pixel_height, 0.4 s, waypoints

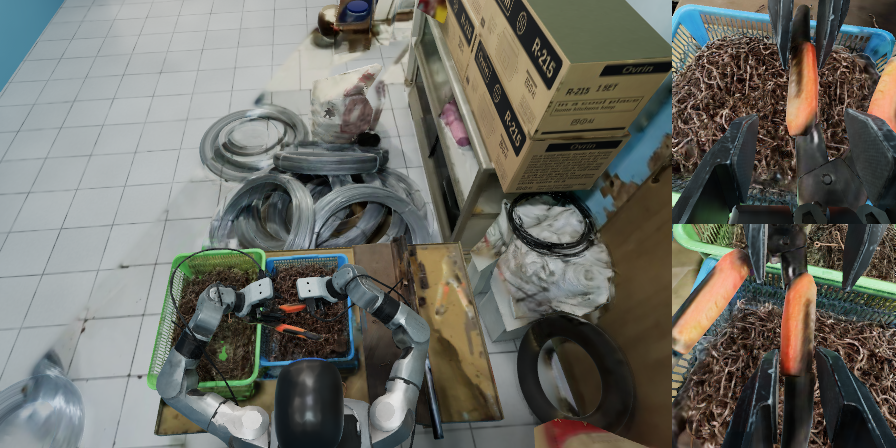R -108 925 391, -72 68 -11, -23 -8 97, 20. L -165 915 383, 76 64 14, 20 -2 -98, 50. Camera 1057, -2 82 57, 100 3 0

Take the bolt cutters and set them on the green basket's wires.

R304306131500501499480 L282309130500500499499
